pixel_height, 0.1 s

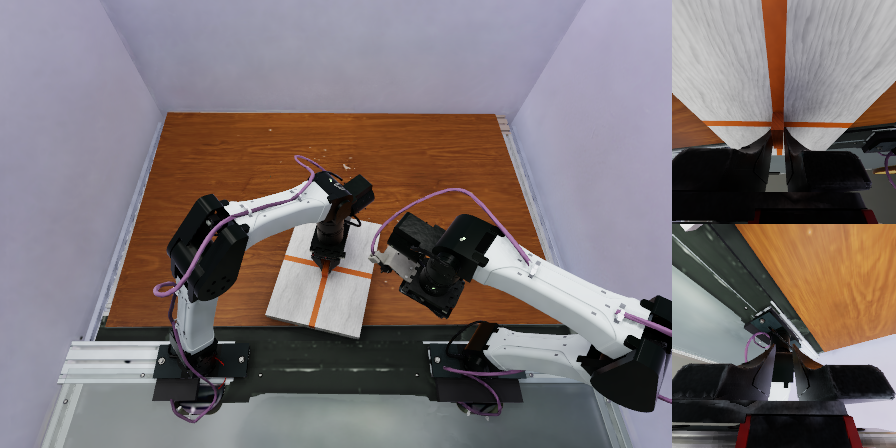R 219 693 203, 1 100 -1, 53 0 84, 26. L -9 781 327, 1 100 -1, 97 -1 -23, 14. Camera 844, 1 87 49, 100 -2 0

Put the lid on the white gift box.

R440306152500500500499 L328267053500499502486
